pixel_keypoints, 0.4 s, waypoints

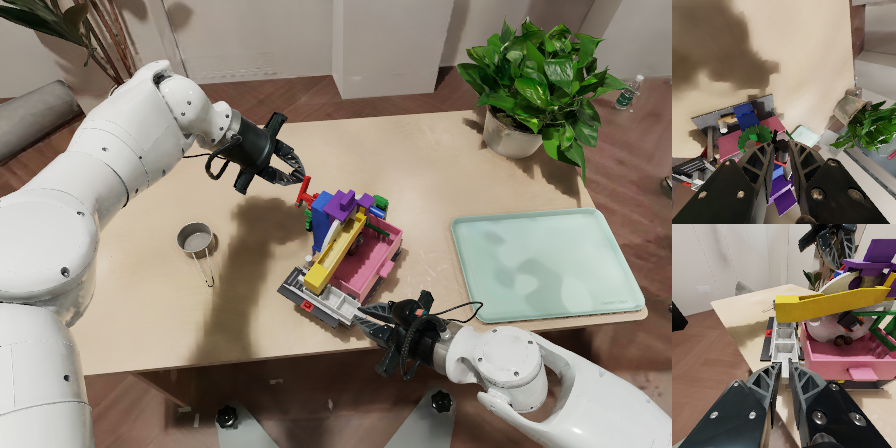R 47 155 725, -72 -13 68, 55 -70 45, 8. L -68 -87 789, 65 33 68, 48 -88 -4, 13. Camera 816, 0 -53 -85

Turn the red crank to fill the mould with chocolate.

R590672500525646503531631498 L414386518468422516463436515
